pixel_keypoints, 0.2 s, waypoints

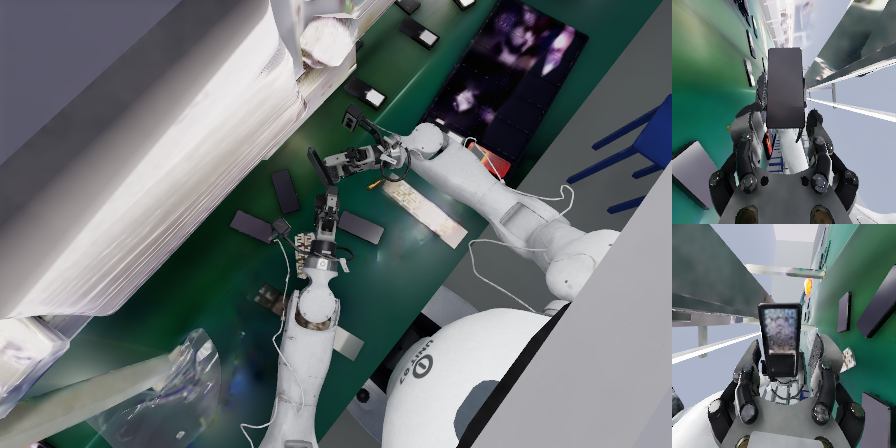R -25 -132 820, -96 23 -17, -14 16 98, 69. L -13 -69 805, 12 -98 18, 14 -16 -98, 57. Camera 952, 0 -20 -98

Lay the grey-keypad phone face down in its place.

R537401500492405495487426504 L489533503497452517494461491
